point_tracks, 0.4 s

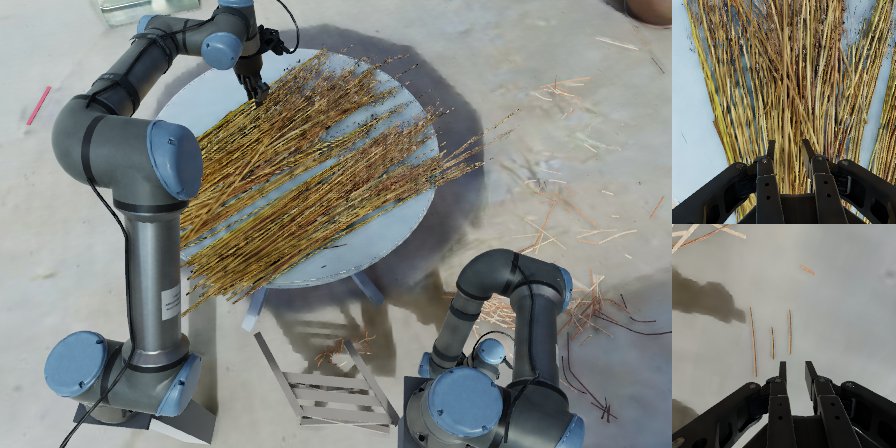R 456 529 1645, 0 51 86, 57 71 -42, 21. L -220 -340 1281, 0 51 86, 65 65 -38, 30. Camera 1090, 0 -51 -86
0: (475.0, 366.6, 1.541)
1: (462.1, 370.2, 1.653)
2: (470.2, 380.1, 1.636)
10: (248.0, 64.2, 1.178)
11: (260.6, 104.5, 1.271)
12: (249.8, 94.4, 1.291)

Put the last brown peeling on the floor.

0: (475.3, 358.0, 1.480)
1: (462.0, 362.0, 1.592)
2: (470.1, 372.4, 1.575)
10: (248.0, 64.2, 1.177)
11: (260.6, 104.5, 1.271)
12: (249.8, 94.4, 1.291)
